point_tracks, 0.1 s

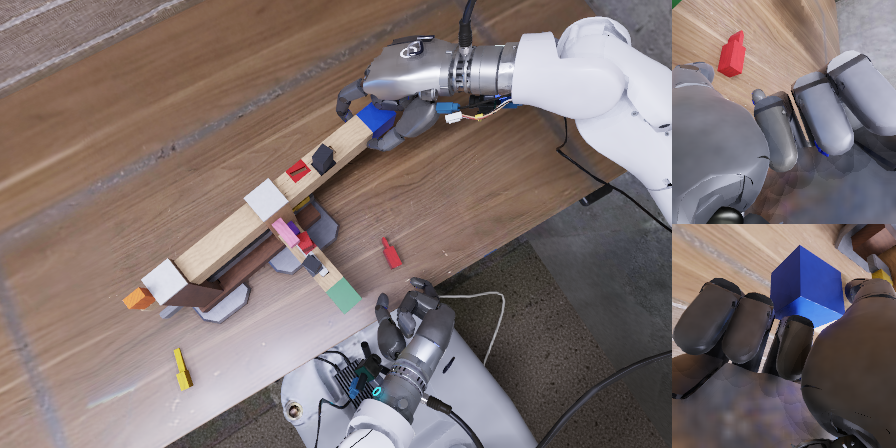R 39 -132 620, -41 49 77, 63 76 -15, 34, tips -24 -142 236, -20 -182 236, -4 -138 138, 19 -142 130, 32 -145 124. L 103 108 704, -36 -67 65, 90 -44 4, 44, tips -52 141 230, -50 192 231, -18 138 131, 4 142 127, 22 144 123. Camera 768, 0 -21 -98
0: (407.5, 68.0, 0.528)
1: (351.1, 118.6, 0.624)
2: (374.9, 145.9, 0.616)
3: (-0.024, -0.142, 0.236)
4: (-0.020, -0.182, 0.236)
5: (-0.004, -0.138, 0.138)
6: (0.019, -0.142, 0.130)
7: (0.032, -0.145, 0.124)
10: (436.1, 353.5, 0.625)
11: (416.2, 281.4, 0.705)
12: (381.2, 298.8, 0.703)
13: (-0.052, 0.141, 0.230)
14: (-0.050, 0.192, 0.231)
15: (-0.018, 0.138, 0.131)
16: (0.004, 0.142, 0.127)
17: (0.022, 0.144, 0.123)

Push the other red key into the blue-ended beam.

0: (407.5, 68.1, 0.528)
1: (358.6, 127.2, 0.622)
2: (367.4, 137.3, 0.619)
3: (-0.024, -0.142, 0.237)
4: (-0.020, -0.181, 0.236)
10: (432.0, 356.4, 0.644)
11: (414.2, 285.8, 0.725)
12: (378.5, 303.1, 0.721)
14: (-0.049, 0.192, 0.231)
17: (0.022, 0.145, 0.123)
